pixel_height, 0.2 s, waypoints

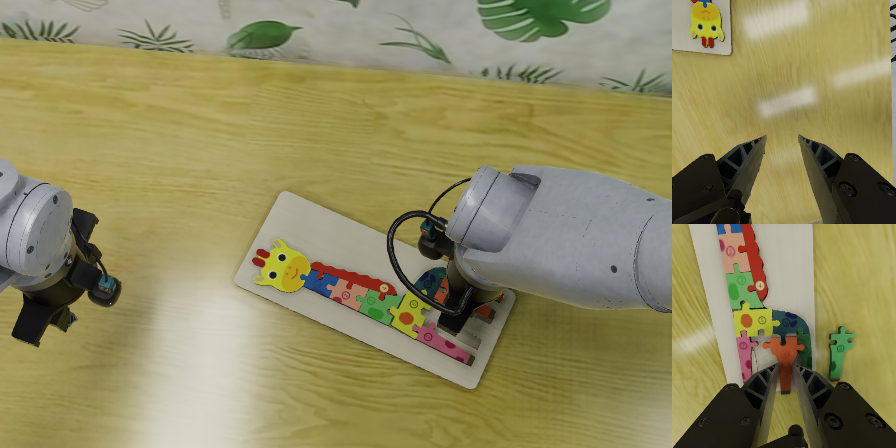R 152 1042 284, -1 100 0, 50 1 87, 15. L -283 962 260, 0 100 0, -33 0 -94, 37. Camera 1084, 0 94 34, 100 0 0

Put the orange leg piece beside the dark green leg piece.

R466297034501499498485 L075299122500500500499
